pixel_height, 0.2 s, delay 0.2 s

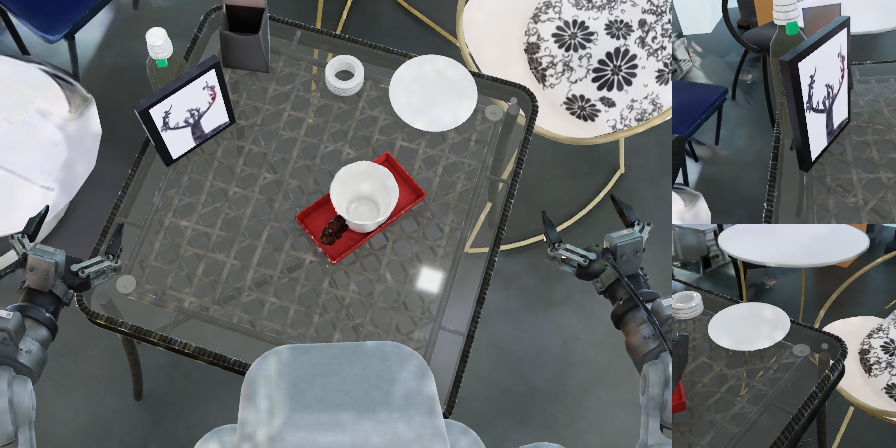R 332 1157 507, -26 26 93, 96 1 27, 100. L -341 1150 488, 21 28 94, 97 4 -23, 100. Camera 1407, 0 92 38, 100 0 0

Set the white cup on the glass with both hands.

R558200240492497499490 L110217244495505502490
